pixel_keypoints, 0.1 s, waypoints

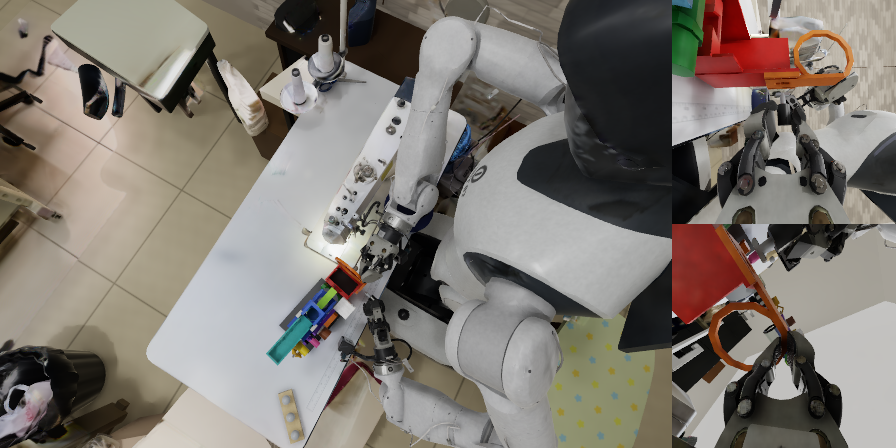R 70 137 798, -49 87 6, 66 42 -62, 8. L 104 219 880, -22 -96 16, 0 -16 -99, 18. Camera 1017, 0 -24 -97

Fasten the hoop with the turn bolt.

R552520500525579497531585503 L548684501537619511537618490
